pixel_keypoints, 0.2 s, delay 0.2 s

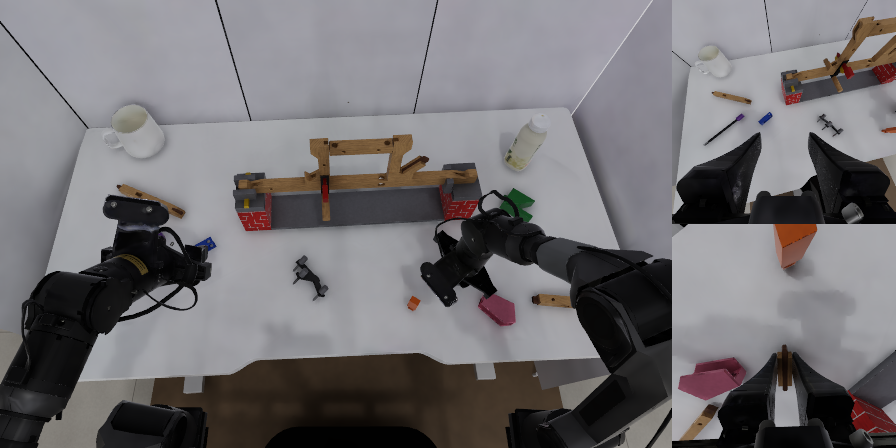R 234 103 844, 2 43 90, -58 -73 36, 17. L -231 38 638, 12 -18 98, 98 15 -9, 59. Camera 834, -2 -44 -90

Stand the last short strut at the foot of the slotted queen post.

R639525441617568453612553446 L300574500372545500320532500
